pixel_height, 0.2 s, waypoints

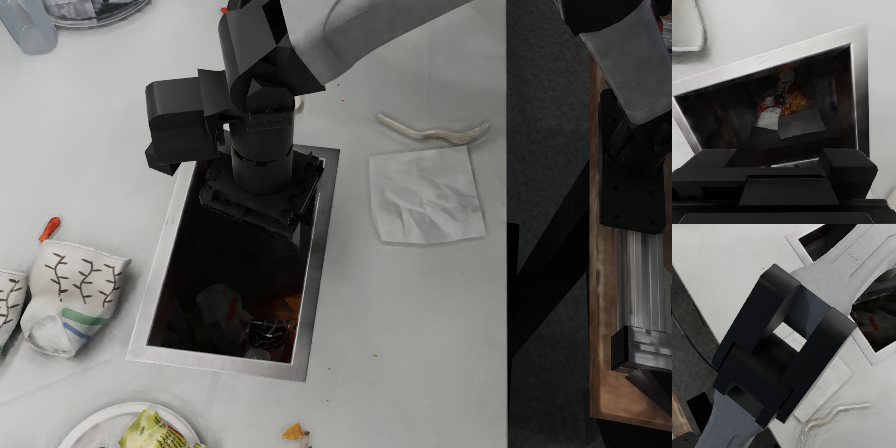R -39 621 321, -9 100 -4, 36 7 93, 34. Camera 650, 0 88 47, 100 0 0

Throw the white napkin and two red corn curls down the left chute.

R364220060503467507499
